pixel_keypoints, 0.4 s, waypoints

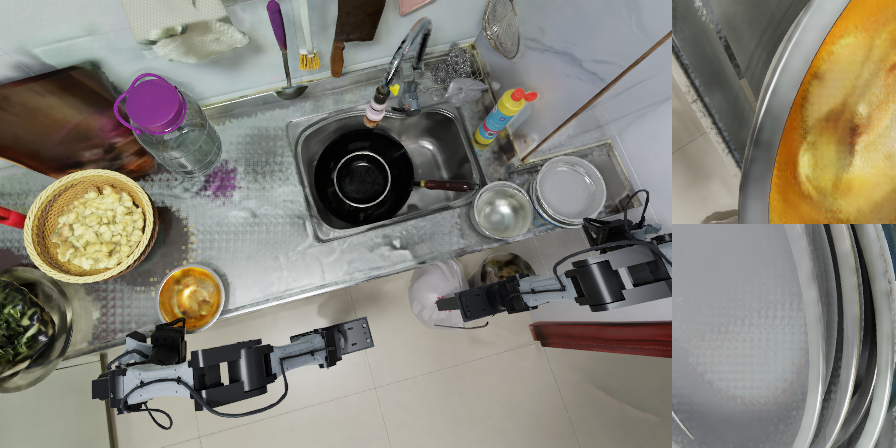R 651 0 1007, -21 -49 85, 15 84 52, 18. L -385 271 970, 2 -30 95, 9 -95 -30, 63. Camera 1085, 0 -23 -97

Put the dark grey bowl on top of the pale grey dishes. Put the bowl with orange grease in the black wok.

R783508471741471481740486475 L331696534352629528354676531
